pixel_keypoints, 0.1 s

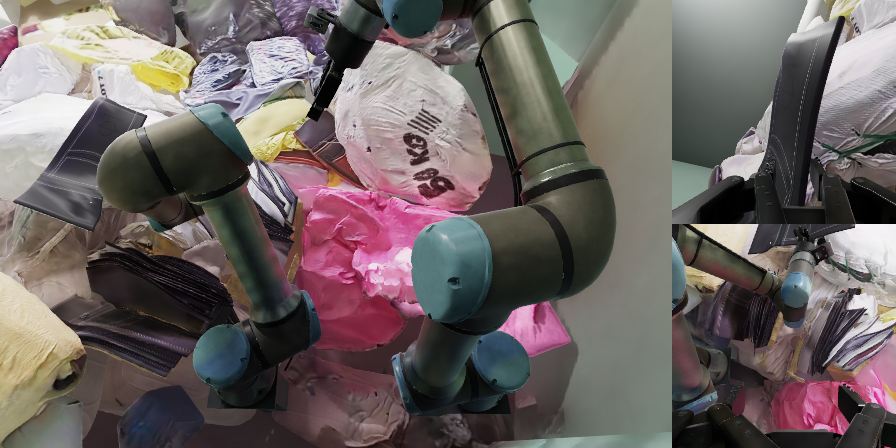R -42 -237 794, -47 61 64, 10 -68 73, 87. L -573 -180 1047, -93 -9 35, 32 22 92, 36. Camera 1140, -1 -50 -87

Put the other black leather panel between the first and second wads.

R507248500476347497483308502 L322403502297408505278394498
